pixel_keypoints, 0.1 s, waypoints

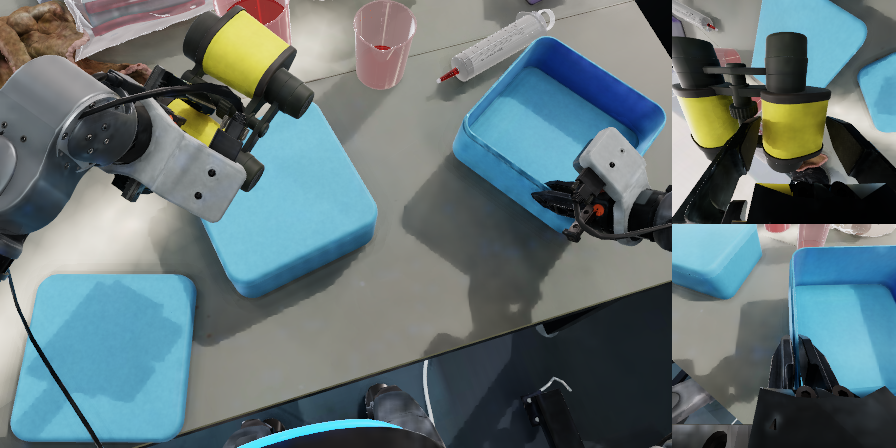R 235 -35 647, -60 -23 76, 65 -70 31, 5. L -137 -73 520, 17 -4 99, -54 83 13, 68. Camera 667, 0 -37 -93

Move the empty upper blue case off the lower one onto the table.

R846485538739448539748434535 L286362530339424517367362531
